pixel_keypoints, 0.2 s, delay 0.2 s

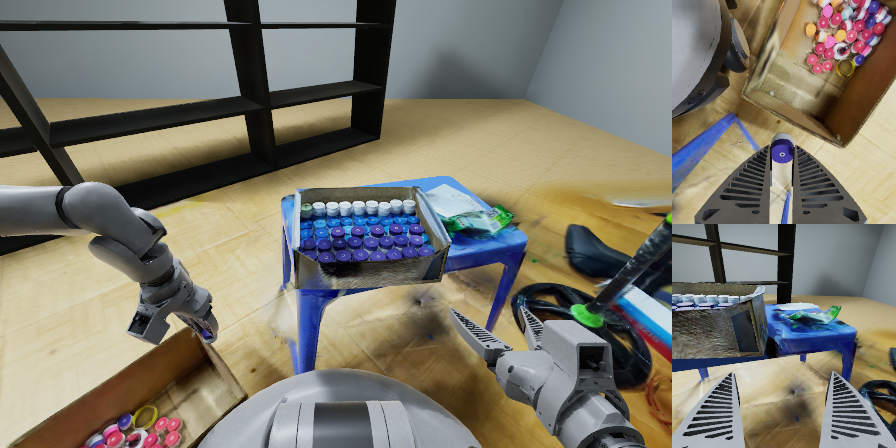R 282 167 506, 1 -27 96, 100 -2 -1, 118. L -316 260 666, 3 70 72, -97 -16 20, 27. Base. Camera 970, 2 -79 -61

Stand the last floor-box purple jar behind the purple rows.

R694707500 L362558450377602451385603464 B500500500
